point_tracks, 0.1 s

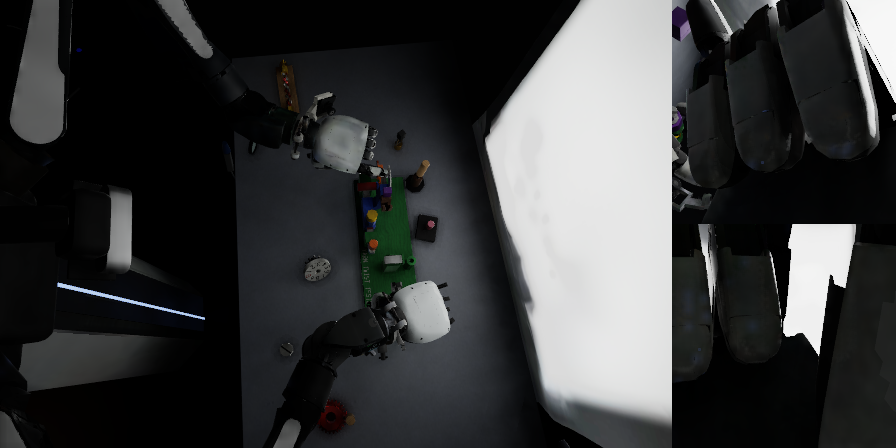R 120 142 740, -8 -33 94, -99 12 -4, 27, tips 33 98 69, 35 45 75, 22 72 5, 35 72 -11, 50 70 -24. L 44 -122 785, 21 58 78, 88 23 -41, 89, tips 29 -131 75, 34 -14 79, 19 -71 12, 34 -70 -2, 41 -78 -26. Camera 866, 0 -29 -96
0: (416.0, 337.0, 0.627)
1: (411.1, 297.3, 0.741)
2: (387.0, 300.5, 0.739)
3: (0.033, 0.098, 0.069)
4: (0.035, 0.045, 0.075)
5: (0.022, 0.072, 0.005)
6: (0.035, 0.072, -0.011)
7: (0.050, 0.070, -0.024)
10: (346.4, 115.9, 0.691)
11: (383.0, 168.3, 0.763)
12: (333.9, 159.3, 0.807)
13: (0.029, -0.131, 0.075)
14: (0.034, -0.014, 0.079)
15: (0.019, -0.071, 0.012)
16: (0.034, -0.070, -0.002)
17: (0.041, -0.078, -0.026)

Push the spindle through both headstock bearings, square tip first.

0: (415.0, 341.1, 0.620)
1: (404.4, 301.8, 0.733)
2: (393.9, 303.1, 0.733)
3: (0.034, 0.098, 0.069)
10: (346.4, 116.0, 0.691)
11: (384.0, 168.5, 0.762)
12: (332.9, 159.2, 0.808)
13: (0.029, -0.130, 0.075)
14: (0.034, -0.015, 0.079)
